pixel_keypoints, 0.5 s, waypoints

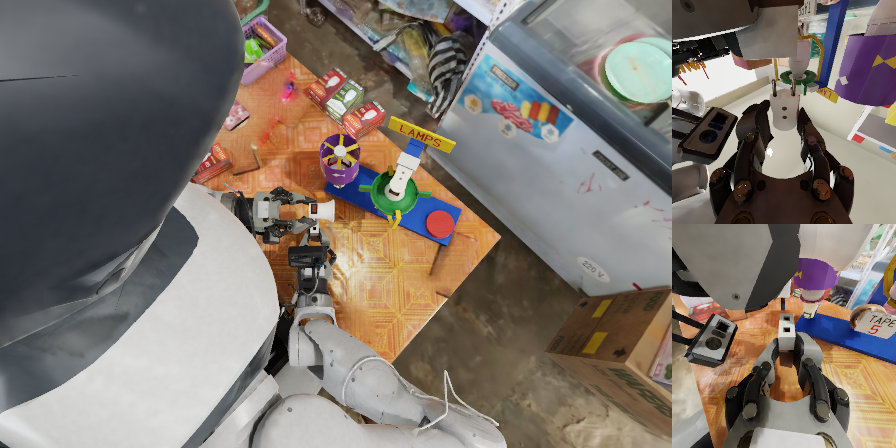R -49 19 823, -3 -92 39, 100 -2 4, 20. L -49 -25 733, 100 1 6, -1 -97 24, 33. Camera 925, 1 -28 -96

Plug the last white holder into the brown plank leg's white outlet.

R479590503475512498483512498 L419489504479481496479495507
